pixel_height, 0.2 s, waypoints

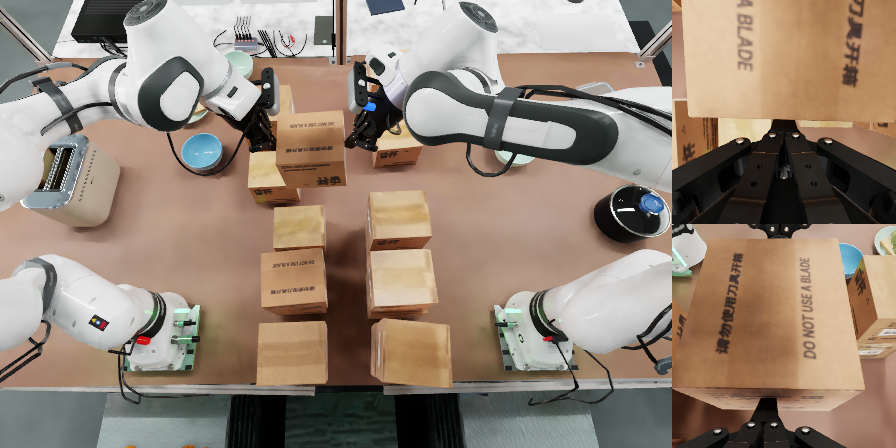R 24 649 444, -51 86 -1, -4 -1 100, 0. L -151 657 446, 34 94 0, 6 -2 -100, 1. Camera 1025, -1 93 36, 100 1 0

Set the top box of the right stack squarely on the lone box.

R329157356500501501500 L272158365502503492499
